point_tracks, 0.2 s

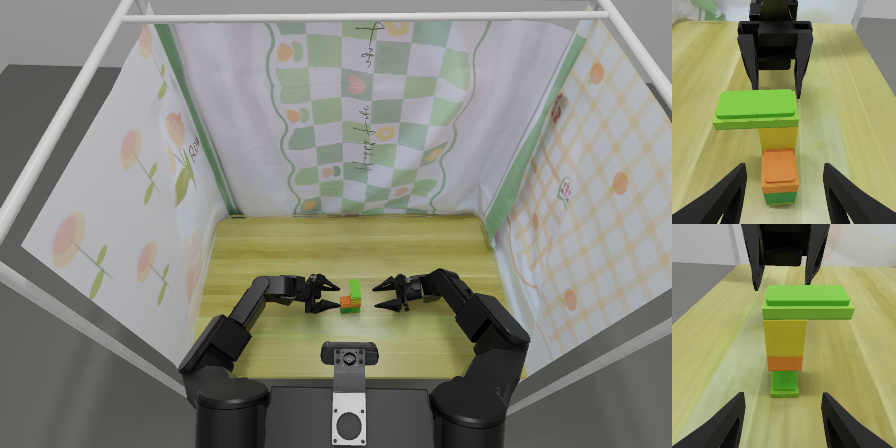R 129 230 1261, -96 22 17, -8 -82 56, 51. L 1 223 1227, 92 20 33, 3 82 -58, 51. Camera 1249, -2 -56 -83
0: (415.4, 290.4, 1.240)
1: (378.9, 308.2, 1.241)
2: (375.7, 287.2, 1.281)
10: (298.8, 291.7, 1.188)
11: (336.8, 308.2, 1.207)
12: (336.0, 286.6, 1.248)

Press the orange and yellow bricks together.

0: (416.2, 289.8, 1.238)
1: (379.5, 307.7, 1.238)
2: (376.3, 286.2, 1.279)
10: (298.0, 290.7, 1.185)
11: (336.1, 307.3, 1.205)
12: (335.2, 285.3, 1.246)
